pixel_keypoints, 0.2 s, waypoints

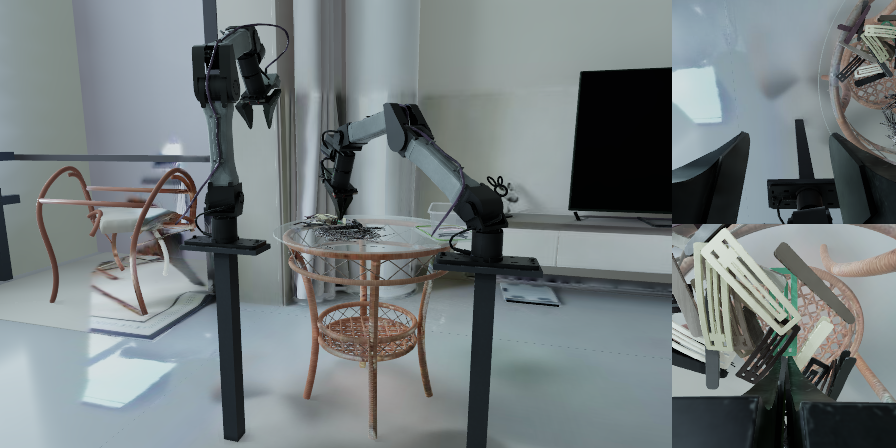R 11 -29 1395, -17 84 52, 90 -9 43, 0. L -229 -304 1353, 17 74 65, 94 7 -32, 59. Camera 252, 0 -98 -18

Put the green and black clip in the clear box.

R511439499501490499506490499 L413295500437350499412350501
